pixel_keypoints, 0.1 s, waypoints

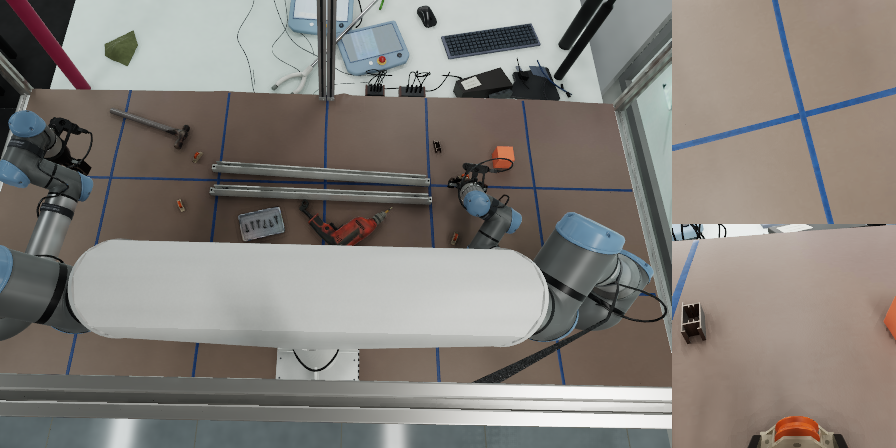R 482 -164 1762, 12 -33 94, 98 16 -8, 50. L -856 -175 1527, -13 29 95, 95 30 4, 88. Camera 1598, 2 -36 -93

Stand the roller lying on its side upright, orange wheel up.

R632454505624436501632437503
